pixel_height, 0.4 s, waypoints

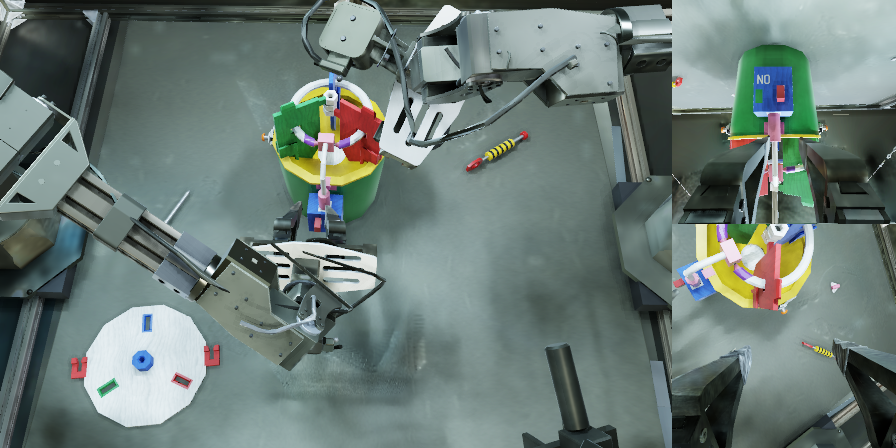R 76 571 415, -15 90 41, 44 -31 84, 63. L -33 688 351, 3 54 84, -100 -2 5, 27. Camera 836, -1 90 44, 100 1 0

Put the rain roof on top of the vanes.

R410111265500500500501 L247261133448495498519
